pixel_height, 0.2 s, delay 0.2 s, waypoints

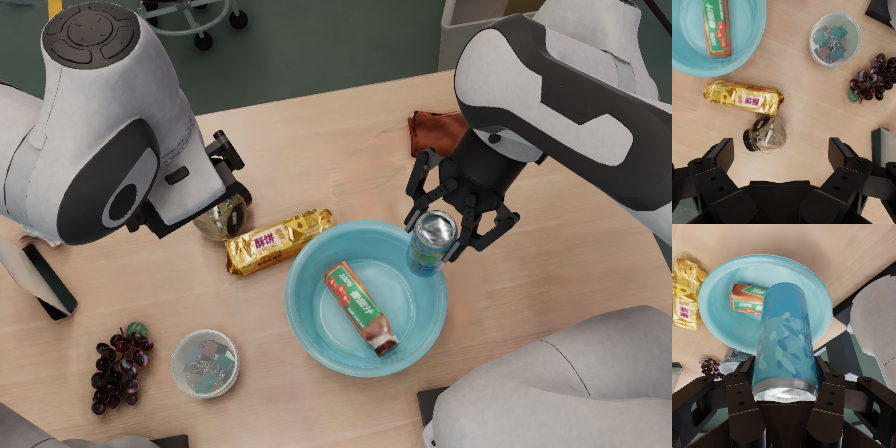R 119 767 281, -40 81 -44, 74 0 -67, 49. L -170 731 307, 2 100 1, -83 2 -55, 83. Camera 992, 0 93 36, 100 0 0

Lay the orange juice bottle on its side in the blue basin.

R400259168500509500460 L175198269499500501502
